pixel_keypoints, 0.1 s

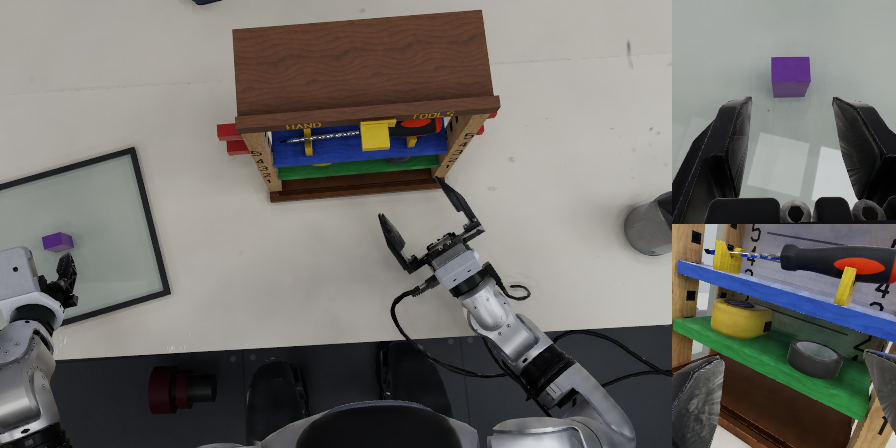R 96 -27 738, -57 -82 -6, 82 -55 -18, 79. L -378 52 774, -22 -58 79, 96 -27 6, 45. Camera 831, 0 -17 -99

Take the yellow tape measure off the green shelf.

R583582488499494496568430524 L198657500243550501191572501
